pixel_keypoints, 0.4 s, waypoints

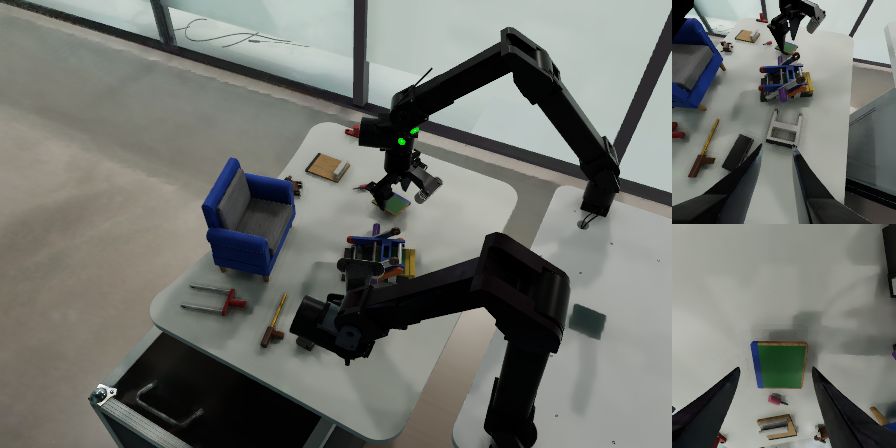R 131 -62 1379, -2 69 72, -65 54 -54, 82. L 43 147 1067, 15 -13 98, 98 14 -13, 32. Camera 1024, 0 -66 -75

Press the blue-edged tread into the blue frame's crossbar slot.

R561404504568448503543480506 L516654500540628500509620500
